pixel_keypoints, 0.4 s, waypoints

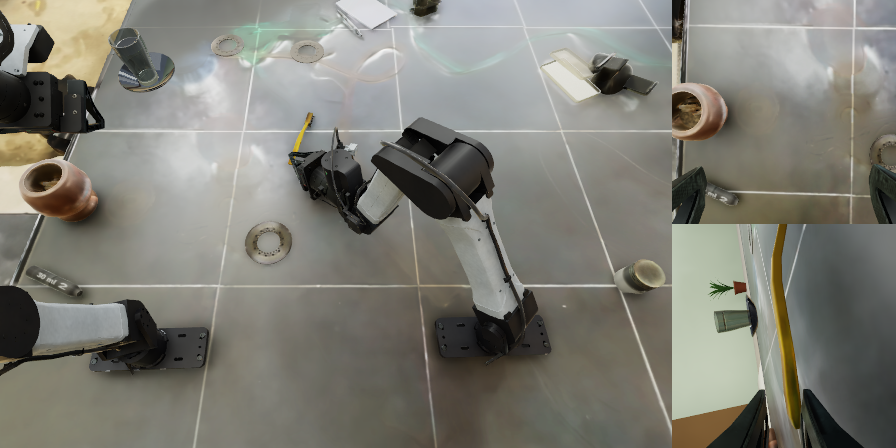R -92 -146 829, -65 -52 55, 16 61 77, 22. L -391 -145 515, -3 1 100, 100 -3 3, 98. Camera 708, 0 -46 -89

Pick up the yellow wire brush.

R496440478459390476464414484 L149299500
